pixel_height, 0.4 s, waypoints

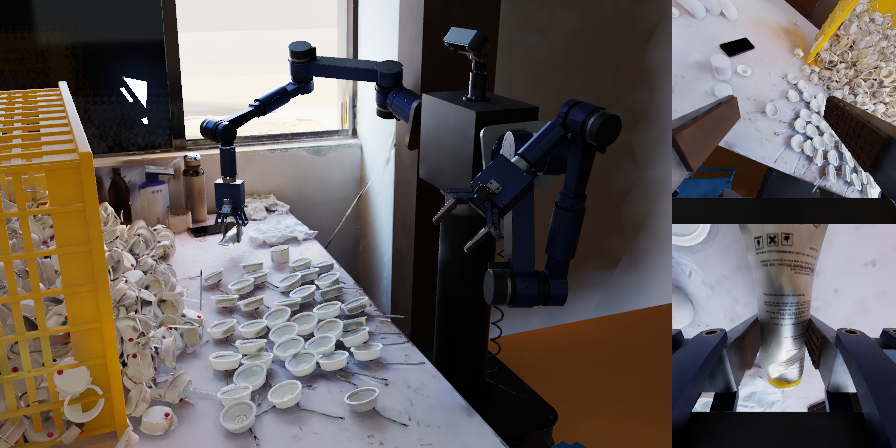R -319 780 2017, 0 100 1, -98 0 20, 34. L 215 476 1237, -72 65 -25, -61 -40 68, 75. Camera 845, 0 34 94, 100 0 0

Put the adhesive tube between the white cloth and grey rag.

R231222115499501500494
